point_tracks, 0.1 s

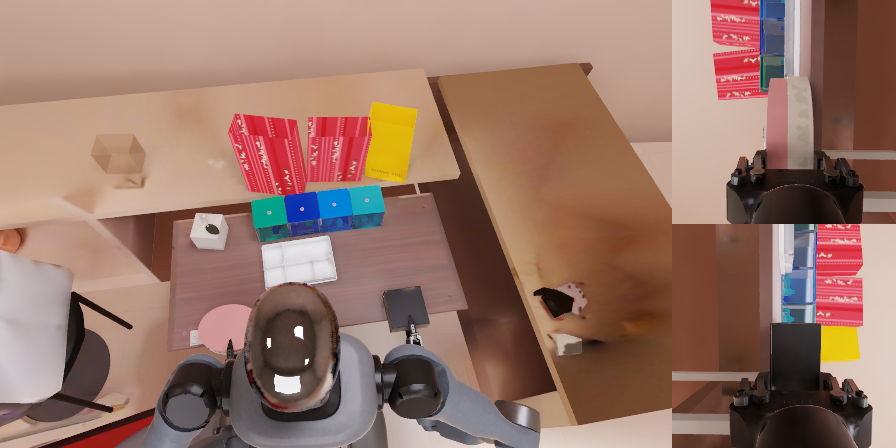R 249 331 1387, -14 -87 48, 1 -48 -88, 55. L -345 400 1341, -14 -87 48, -2 48 88, 53. Camera 1399, 1 -48 -88
0: (416.5, 356.1, 1.330)
1: (406.6, 323.2, 1.420)
2: (410.2, 317.3, 1.354)
10: (232.7, 382.5, 1.284)
11: (234.4, 346.7, 1.373)
12: (229.8, 341.9, 1.309)

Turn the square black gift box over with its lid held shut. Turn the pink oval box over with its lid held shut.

0: (416.5, 356.1, 1.330)
1: (407.5, 321.6, 1.402)
2: (409.2, 319.0, 1.372)
10: (232.6, 382.5, 1.284)
11: (233.2, 345.5, 1.355)
12: (231.1, 343.3, 1.327)
